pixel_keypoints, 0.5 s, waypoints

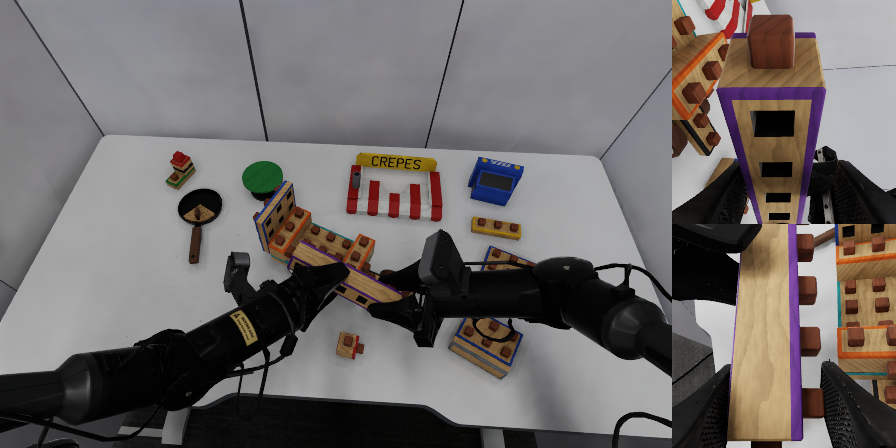R 66 100 558, -85 11 51, 33 -63 70, 43. L -5 77 540, 74 -33 59, 30 -62 -73, 47. Camera 695, 0 -56 -83

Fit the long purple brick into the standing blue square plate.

R635604500545616527548599473 L305643329414555382394598389
